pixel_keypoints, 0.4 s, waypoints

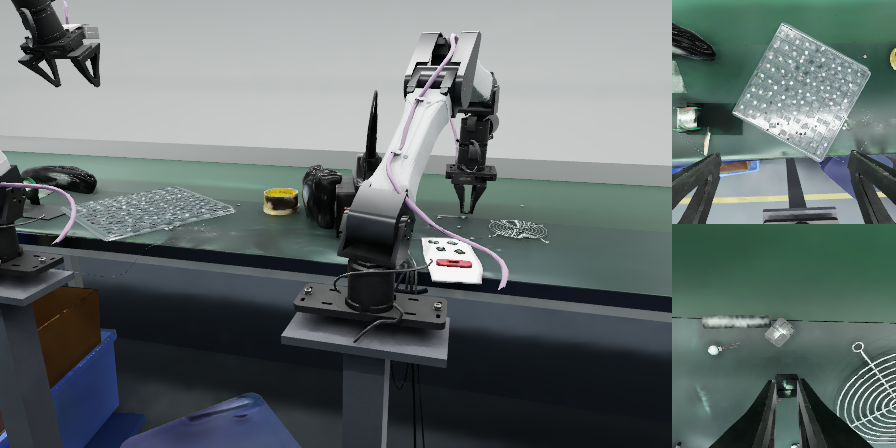R 285 -36 1056, 1 93 38, 98 7 -20, 14. L -524 -288 972, 13 70 70, 97 7 -25, 90. Camera 337, 0 -95 -32

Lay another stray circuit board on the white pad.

R637364428627450436637450439
